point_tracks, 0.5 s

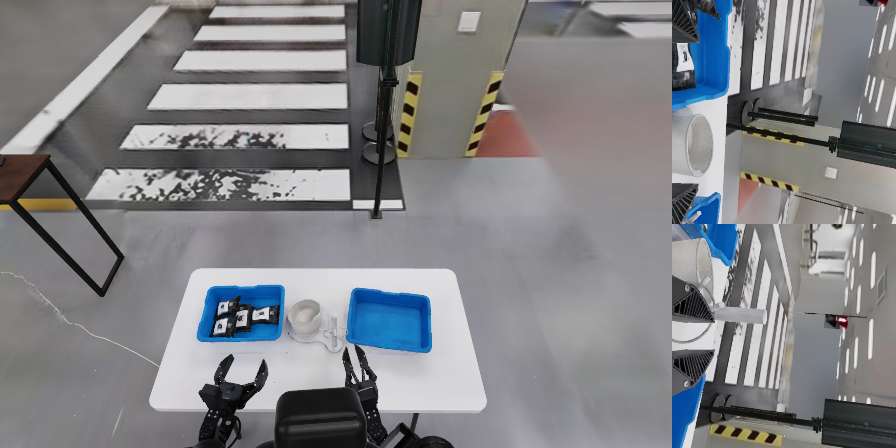R 51 404 1130, -24 -69 69, 97 -24 9, 27. L -268 407 1113, 23 -63 74, 97 4 -26, 108. Camera 1342, -1 -66 -75
0: (362.9, 388.7, 1.047)
1: (345.0, 352.9, 1.128)
2: (359.0, 348.8, 1.132)
10: (233.7, 391.3, 1.024)
11: (269.3, 356.6, 1.097)
12: (232.4, 351.1, 1.130)

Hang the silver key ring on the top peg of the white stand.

done
